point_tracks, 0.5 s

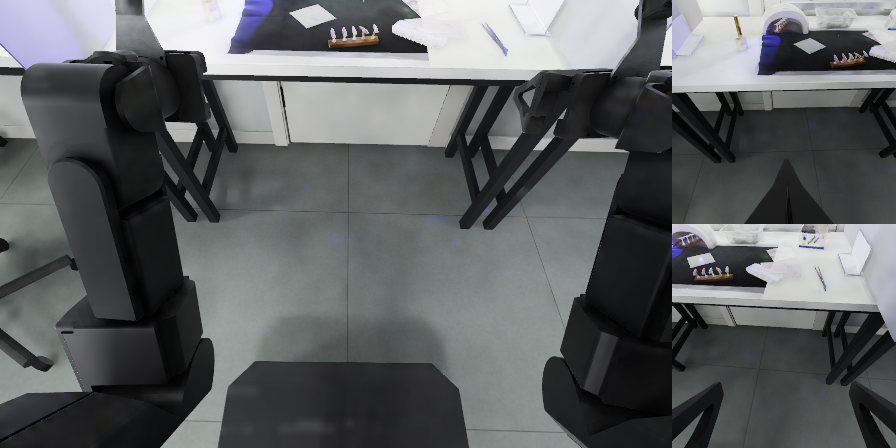R 290 -170 389, -6 -53 85, 100 -6 4, 99. L -184 -186 381, 5 -53 84, 100 5 -3, 0. Base. Camera 390, 1 -50 -86
0: (645.6, 112.7, 0.287)
1: (514.3, 95.0, 0.386)
2: (602.9, 91.5, 0.391)
10: (133.5, 94.0, 0.280)
11: (200.0, 78.5, 0.381)
12: (184.6, 77.9, 0.382)
base: (0.000, 0.000, 0.000)

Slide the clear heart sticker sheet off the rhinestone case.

0: (645.5, 112.7, 0.287)
1: (514.2, 95.0, 0.386)
2: (603.0, 91.6, 0.391)
10: (133.3, 94.0, 0.280)
11: (199.9, 78.5, 0.381)
12: (184.5, 77.9, 0.382)
base: (0.024, -0.001, -0.002)
